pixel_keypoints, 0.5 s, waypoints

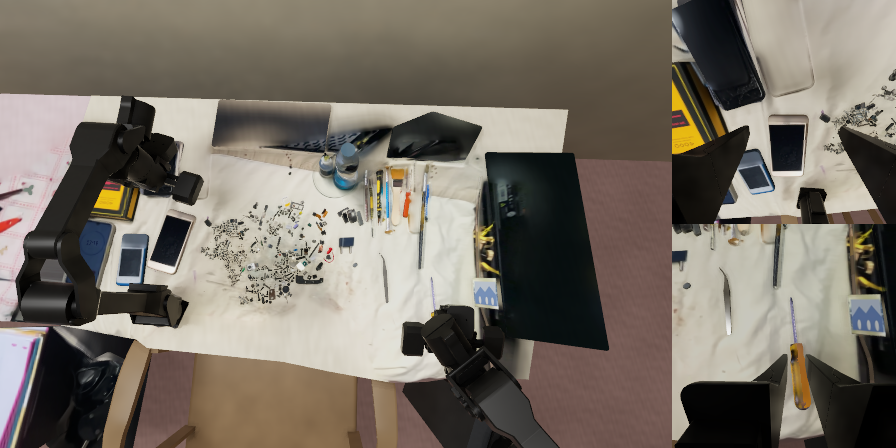R 221 207 789, 3 -22 98, 100 5 -2, 17. L -365 -74 833, 0 23 97, 96 28 -6, 85. Camera 912, 0 -20 -98

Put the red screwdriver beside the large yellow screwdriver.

R587565546569532538588536537 L308420500358461500312439500
